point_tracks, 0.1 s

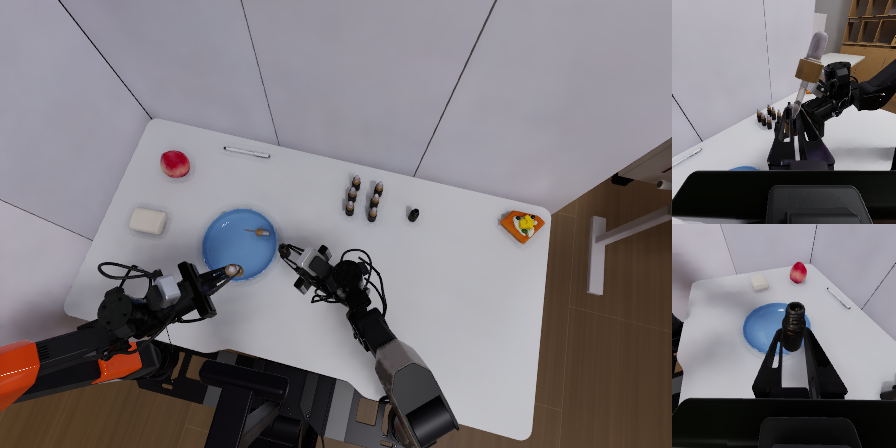R -107 63 857, -81 -45 38, 56 -79 25, 21. L -187 84 715, 87 -48 11, 49 83 -26, 5. Camera 1021, 0 -31 -95
0: (331.0, 280.2, 0.811)
1: (281.5, 260.1, 0.851)
2: (292.7, 244.9, 0.862)
10: (174.2, 302.6, 0.702)
11: (237.1, 275.8, 0.711)
12: (231.3, 264.1, 0.718)

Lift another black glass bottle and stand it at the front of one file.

0: (307.9, 301.6, 0.784)
1: (258.0, 280.3, 0.822)
2: (263.0, 272.0, 0.827)
10: (174.3, 304.7, 0.705)
11: (236.5, 277.5, 0.714)
12: (232.1, 268.1, 0.720)
